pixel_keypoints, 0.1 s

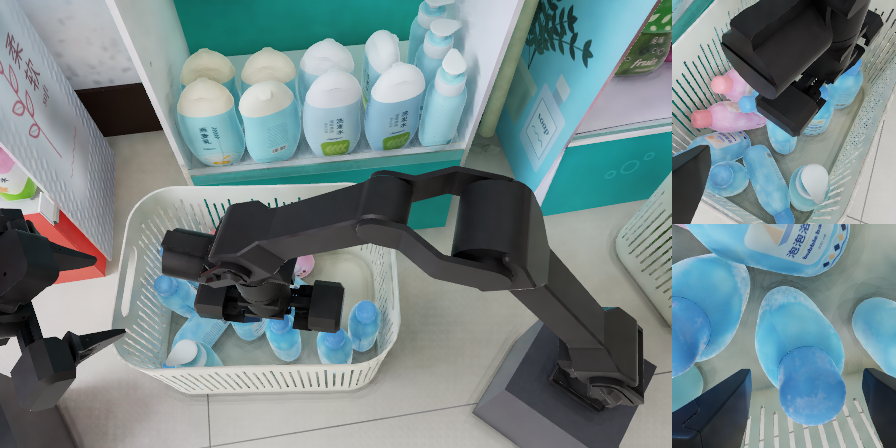R -81 131 773, 5 46 88, 99 10 -11, 49. L -241 75 561, 62 1 78, 49 77 -40, 86. Camera 887, 0 -46 -89

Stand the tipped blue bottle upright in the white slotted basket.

R433594501419627504467655496 L136629500282679498247546501
